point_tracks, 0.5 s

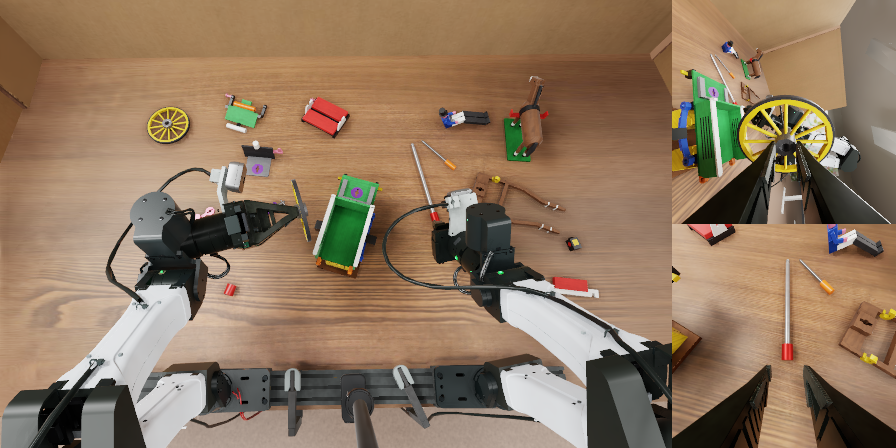R 219 1 778, -14 -39 91, 98 -19 7, 36. L -71 -15 595, 96 -25 11, 10 -8 -99, 23. Camera 791, 0 -32 -95
0: (470.7, 251.4, 0.669)
1: (430.6, 226.9, 0.776)
2: (457.0, 221.9, 0.780)
10: (213.4, 234.1, 0.581)
11: (290.2, 212.7, 0.574)
12: (290.8, 215.6, 0.616)

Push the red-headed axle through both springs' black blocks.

0: (464.4, 248.9, 0.696)
1: (426.9, 223.6, 0.802)
2: (452.7, 218.8, 0.805)
10: (213.3, 234.0, 0.581)
11: (290.3, 213.4, 0.585)
12: (290.5, 214.7, 0.605)
